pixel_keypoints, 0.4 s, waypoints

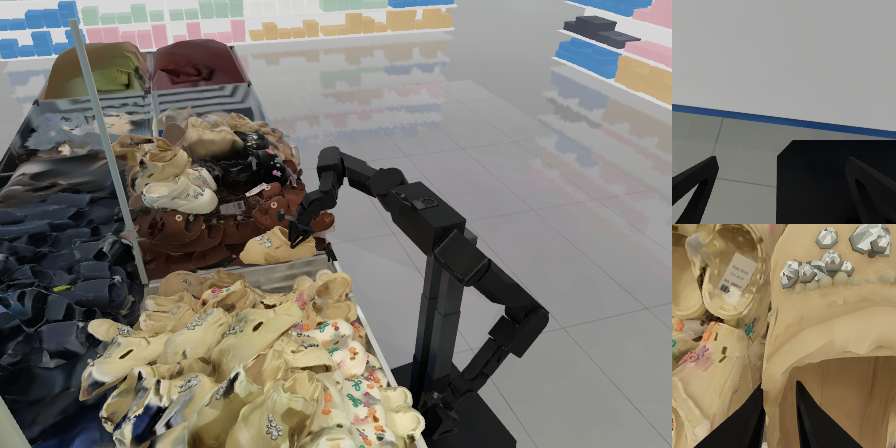R -157 72 1849, -44 86 26, -36 -44 82, 22. L 301 657 1697, -66 74 15, -39 -51 77, 99. Base. Camera 2191, 0 -84 -55

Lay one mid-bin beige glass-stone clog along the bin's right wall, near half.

R472525564459566572458562561 L616760500582778498599817502 B500500500
